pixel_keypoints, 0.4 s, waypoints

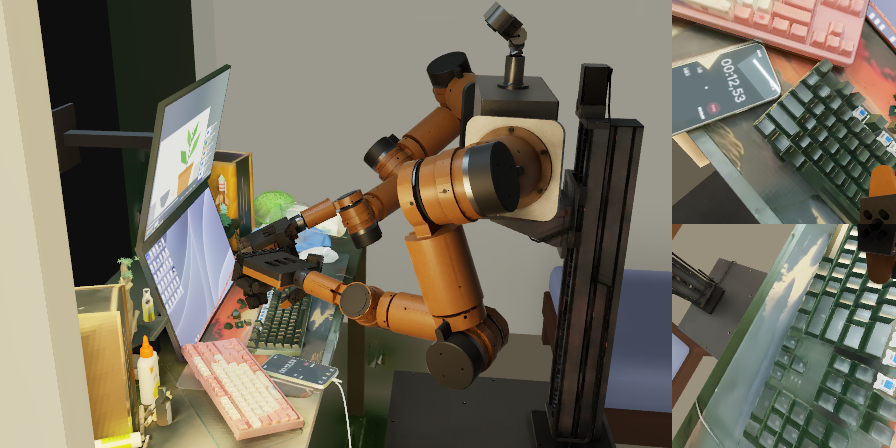R -164 168 1923, 32 95 3, 84 -26 -48, 56, tips -94 -73 149, -108 -131 154, -84 -148 151, -38 -90 41, -19 -109 34. L -154 187 1798, -9 86 50, -99 -12 5, 40, tips -96 76 147, -97 117 150, -73 133 147, -37 91 43, -18 109 35. Camera 873, 0 -94 -34

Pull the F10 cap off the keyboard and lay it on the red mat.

R421532501425603500447594502t500500500i500499500m500500500r500500500 L438554500424614500446619500t500500500i500500500m500500500r500500499l500500499
